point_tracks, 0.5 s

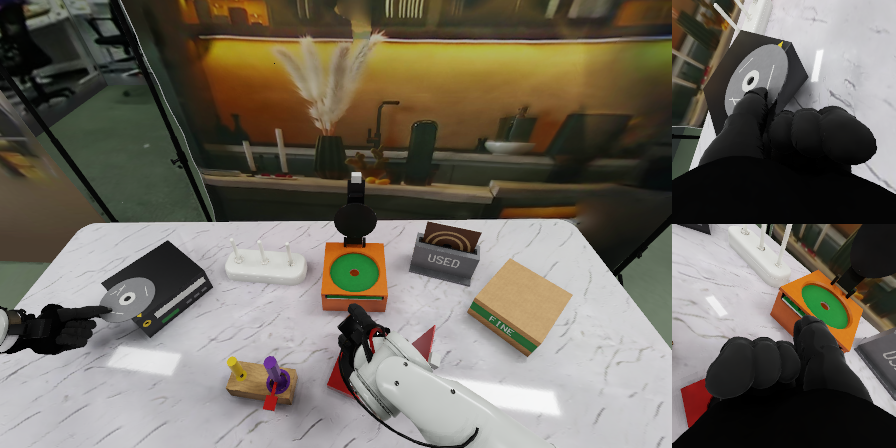R 47 181 680, 5 -70 71, 24 -68 -69, 0, tips 14 -142 183, 12 -160 185, 10 -130 121, 20 -128 110, 29 -125 98. L -518 190 709, 80 -43 41, 2 71 70, 0, tips -27 152 177, -29 170 178, -16 137 116, -2 136 108, 9 134 100. Camera 702, -2 -71 -71
0: (357.3, 361.6, 0.595)
1: (355.9, 308.4, 0.687)
2: (358.4, 303.8, 0.673)
3: (0.014, -0.142, 0.183)
4: (0.012, -0.160, 0.185)
5: (0.010, -0.130, 0.121)
6: (0.020, -0.128, 0.110)
7: (0.029, -0.125, 0.098)
10: (48.6, 336.9, 0.659)
11: (112.8, 308.8, 0.716)
12: (108.1, 304.3, 0.702)
13: (-0.027, 0.152, 0.177)
14: (-0.029, 0.170, 0.178)
15: (-0.016, 0.137, 0.116)
16: (-0.002, 0.136, 0.108)
17: (0.009, 0.134, 0.100)

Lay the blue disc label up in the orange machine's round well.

0: (357.4, 361.5, 0.595)
1: (356.0, 308.3, 0.687)
2: (358.5, 303.8, 0.673)
3: (0.013, -0.142, 0.183)
10: (37.1, 330.6, 0.631)
11: (104.9, 302.1, 0.686)
12: (99.9, 297.6, 0.672)
